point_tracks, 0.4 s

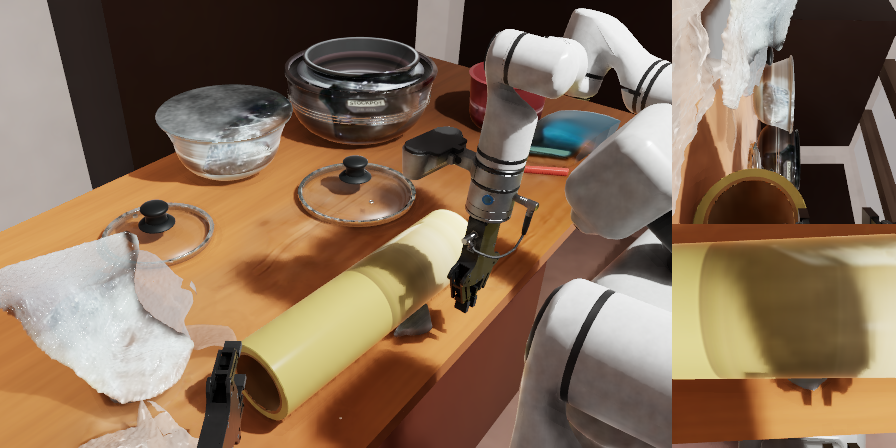R 173 102 866, -8 85 53, 67 -34 66, 13. L -109 154 694, 4 -56 83, -2 -83 -56, 45. Camera 630, 0 -83 -55
0: (484.3, 224.2, 0.803)
1: (459.4, 306.0, 0.856)
2: (472.7, 295.5, 0.877)
10: (211.3, 466.7, 0.594)
11: (230.7, 347.0, 0.676)
12: (236.9, 390.1, 0.712)

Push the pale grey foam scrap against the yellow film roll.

0: (508.2, 180.5, 0.785)
1: (481.2, 266.3, 0.838)
2: (493.8, 256.9, 0.859)
10: (185.9, 450.2, 0.542)
11: (210.6, 322.7, 0.623)
12: (217.5, 370.7, 0.660)
